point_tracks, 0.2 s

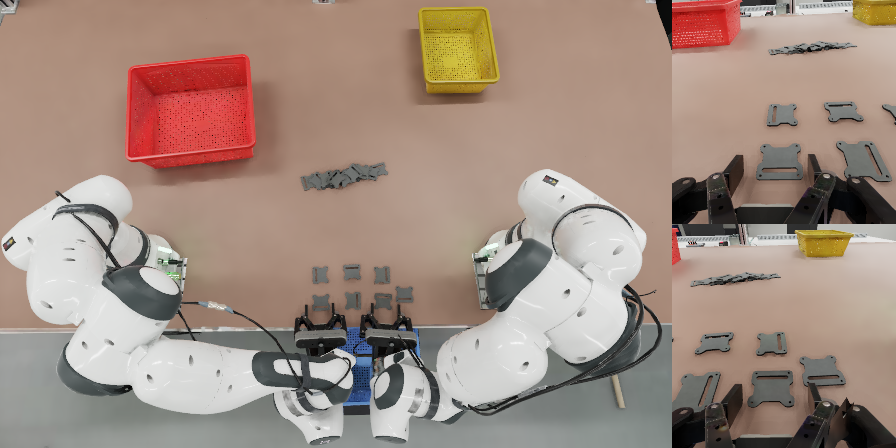R 140 237 1093, 6 -65 76, 100 6 -3, 68. L -45 236 1094, -6 -65 76, 100 -4 5, 67. Camera 1128, 0 -30 -95
0: (387.2, 345.5, 1.002)
1: (370.0, 306.9, 1.094)
2: (401.1, 309.0, 1.092)
10: (321.7, 345.3, 1.003)
11: (335.6, 306.8, 1.096)
12: (304.8, 308.5, 1.092)

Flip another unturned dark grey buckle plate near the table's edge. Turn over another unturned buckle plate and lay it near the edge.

0: (385.2, 346.2, 1.009)
1: (375.4, 308.2, 1.100)
2: (392.0, 309.2, 1.099)
10: (322.5, 345.3, 1.010)
11: (329.4, 307.4, 1.102)
12: (312.7, 308.3, 1.100)
